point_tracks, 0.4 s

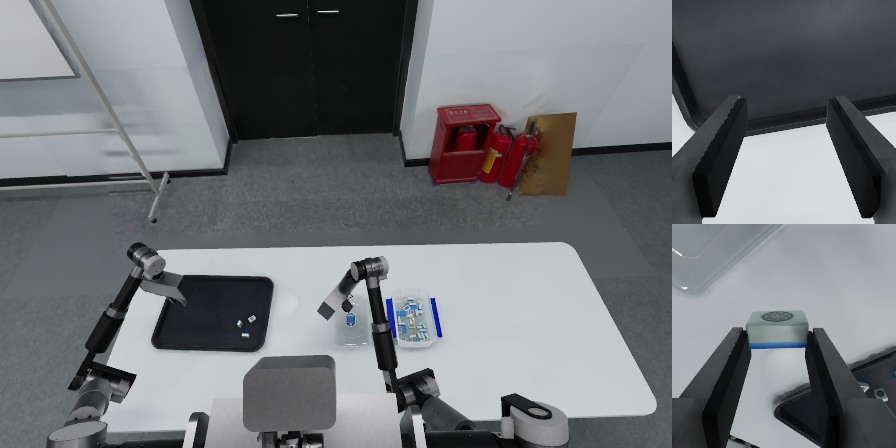R -15 270 1181, -24 50 83, -60 60 -54, 22. L -515 255 1177, 2 62 79, 97 17 -16, 32. Camera 1258, -2 -63 -78
0: (340.7, 293.6, 1.082)
1: (335.3, 301.4, 1.193)
2: (327.6, 310.7, 1.170)
10: (164.3, 283.8, 1.083)
11: (186.1, 303.3, 1.173)
12: (171.8, 300.0, 1.181)

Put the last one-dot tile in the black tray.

0: (308.3, 302.7, 1.097)
1: (300.9, 307.7, 1.207)
2: (294.8, 316.4, 1.186)
10: (163.0, 283.7, 1.083)
11: (185.0, 303.2, 1.173)
12: (170.8, 300.0, 1.181)
